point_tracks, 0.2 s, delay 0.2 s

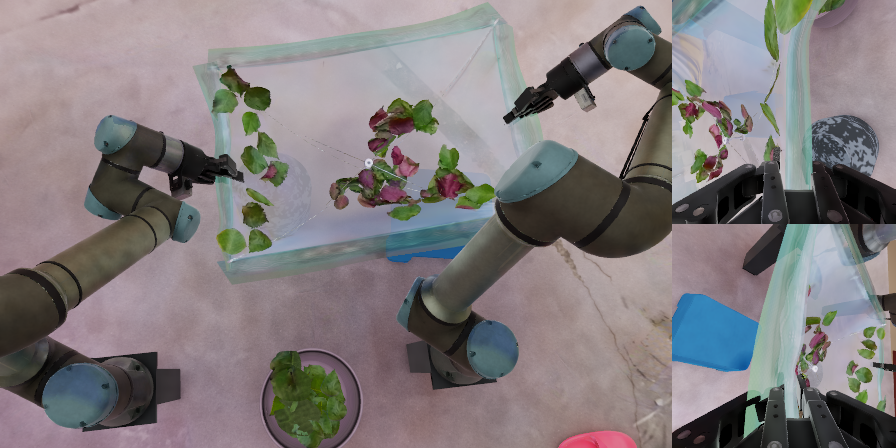R 421 -254 1114, -64 48 60, -68 2 -74, 16. L -246 -111 1118, 58 19 79, -81 25 54, 26. Camera 1581, 8 -30 -95
0: (557.2, 85.4, 1.042)
1: (514.0, 119.4, 1.128)
2: (508.0, 117.3, 1.101)
10: (193.2, 163.6, 1.023)
11: (227.7, 180.9, 1.130)
12: (240.9, 175.2, 1.106)

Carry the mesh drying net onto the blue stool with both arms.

0: (567.4, 91.3, 1.047)
1: (522.1, 123.9, 1.127)
2: (518.9, 122.6, 1.113)
10: (205.5, 162.9, 1.036)
11: (242.6, 178.6, 1.135)
12: (248.3, 176.3, 1.124)
